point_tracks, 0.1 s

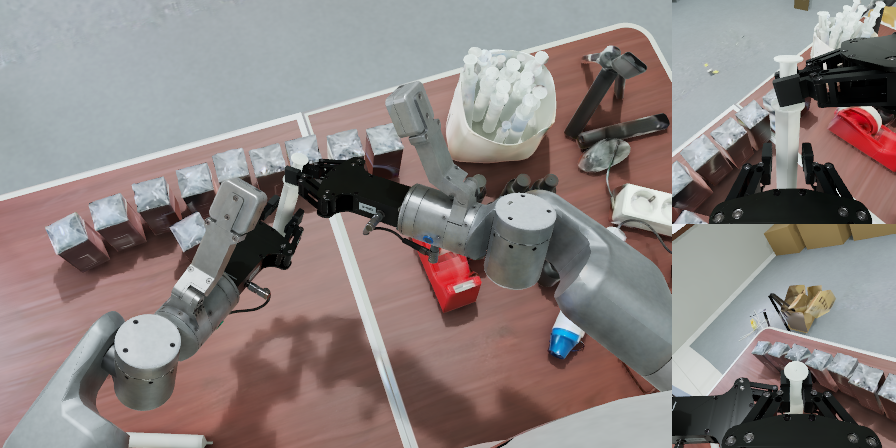R -41 -58 791, -88 -31 36, 48 -54 69, 10. L -64 -12 833, 45 -57 69, 86 48 -17, 27. Camera 1012, 0 -33 -94
0: (396.0, 204.2, 0.748)
1: (292.6, 179.2, 0.781)
2: (306.3, 166.0, 0.802)
10: (226.2, 276.4, 0.751)
11: (299.3, 223.7, 0.829)
12: (265.9, 204.9, 0.837)

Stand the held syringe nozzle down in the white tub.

0: (396.0, 204.2, 0.747)
1: (294.8, 177.1, 0.784)
2: (304.4, 167.8, 0.798)
10: (225.9, 277.9, 0.750)
11: (299.4, 225.2, 0.829)
12: (265.5, 206.0, 0.837)
